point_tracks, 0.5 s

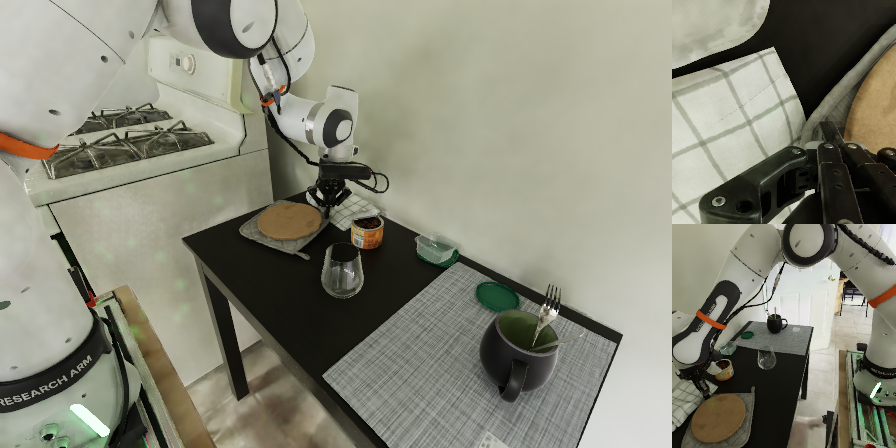R -27 -30 965, -13 86 49, -96 2 -28, 0. Camera 518, 1 -85 -53
0: (331.6, 175.5, 0.906)
1: (329.9, 213.7, 0.968)
2: (323.3, 213.8, 0.963)

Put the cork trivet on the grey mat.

0: (323.9, 176.4, 0.900)
1: (331.3, 214.1, 0.969)
2: (311.1, 215.0, 0.954)
